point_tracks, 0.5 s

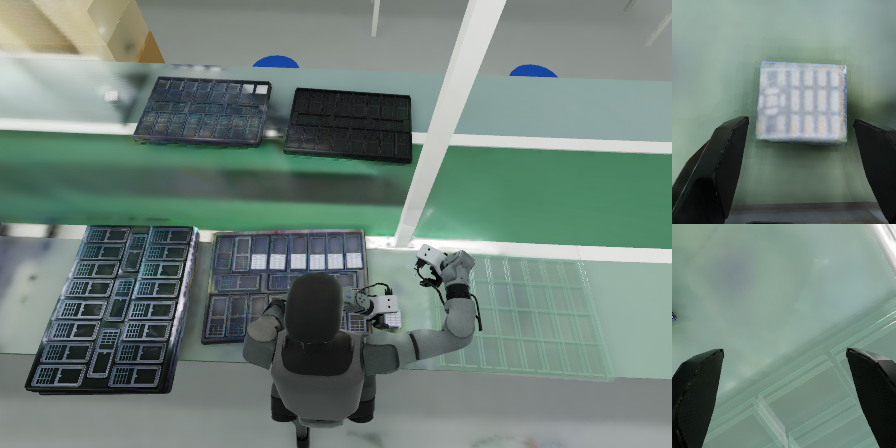R 282 154 1134, -28 30 91, 61 -68 41, 68. L 157 285 1152, 64 41 65, -2 86 -51, 62. Camera 1167, 2 -50 -87
0: (450.9, 267.0, 1.025)
1: (421.3, 285.4, 1.116)
2: (435.9, 264.3, 1.152)
10: (364.0, 306.0, 1.074)
11: (387.4, 329.6, 1.131)
12: (386.2, 303.4, 1.173)

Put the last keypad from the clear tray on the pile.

0: (450.9, 266.9, 1.025)
1: (421.2, 285.4, 1.116)
2: (435.9, 264.2, 1.152)
10: (358.0, 301.9, 1.050)
11: (383.5, 325.7, 1.106)
12: (382.1, 298.8, 1.148)
